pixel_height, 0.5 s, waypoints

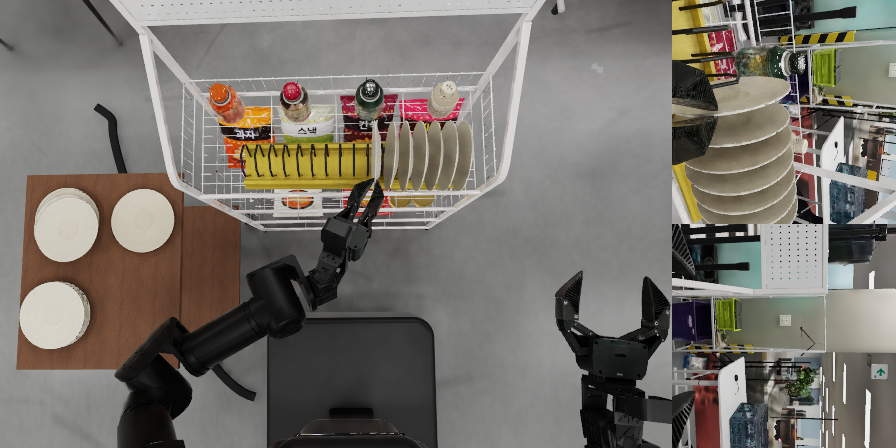R 400 733 10, 9 1 100, 100 0 -9, 94. L 44 972 178, 40 38 84, 92 -12 -38, 4. Camera 1097, -4 99 10, 100 4 0

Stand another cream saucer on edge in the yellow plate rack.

R613264365 L373186122500500500510
